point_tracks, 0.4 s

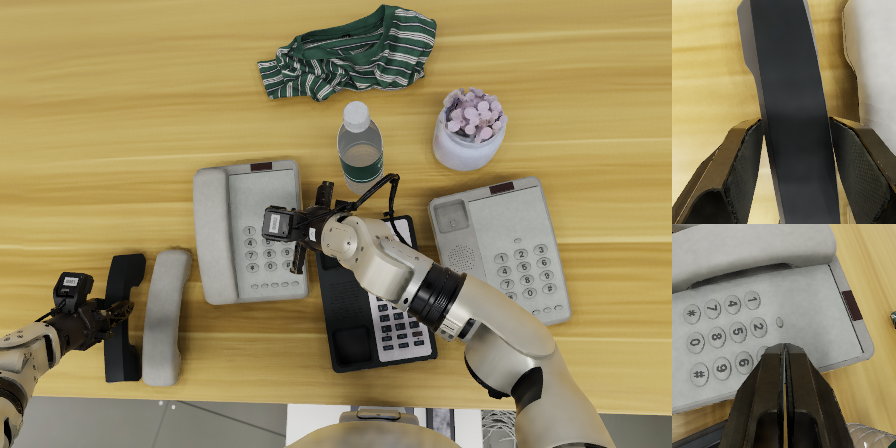R -73 -7 634, -60 -15 79, 16 -99 -6, 0. L -335 123 687, 19 -18 96, 98 3 -19, 38. Camera 700, -11 -26 -96
0: (334.7, 233.1, 0.540)
1: (283.0, 226.3, 0.635)
2: (285.1, 212.3, 0.633)
10: (54.2, 338.0, 0.571)
11: (133.7, 305.7, 0.681)
12: (100.1, 303.1, 0.692)

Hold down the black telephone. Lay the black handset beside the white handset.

0: (334.9, 233.1, 0.540)
1: (283.0, 226.2, 0.635)
2: (285.2, 212.3, 0.633)
10: (52.6, 339.0, 0.571)
11: (121.0, 306.0, 0.685)
12: (109.3, 305.2, 0.688)
